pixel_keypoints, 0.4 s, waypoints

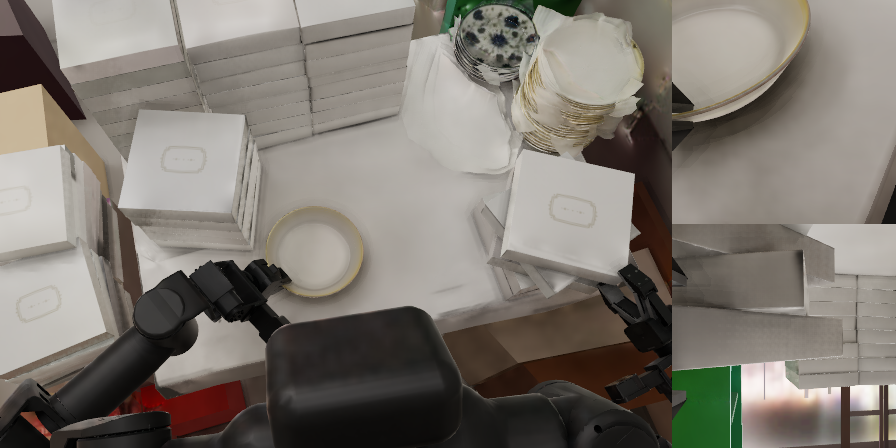R 461 89 942, -50 -81 32, 0 -37 -93, 69. L -105 108 1101, 39 -1 92, -63 73 28, 5. Camera 1103, 0 -37 -93

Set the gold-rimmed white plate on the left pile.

R847713483784625488812604481 L403567400438560409445550410
